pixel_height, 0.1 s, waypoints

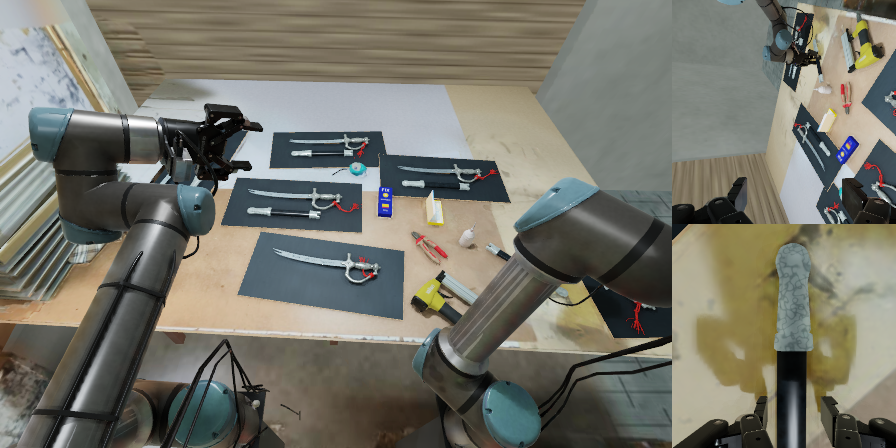R 659 942 577, -1 100 0, -68 -1 -74, 50. L -150 411 520, 79 41 46, -36 91 -21, 82. Camera 956, 2 78 63, 100 -2 0

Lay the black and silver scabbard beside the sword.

R525268015500500500460 L255147546500501500501
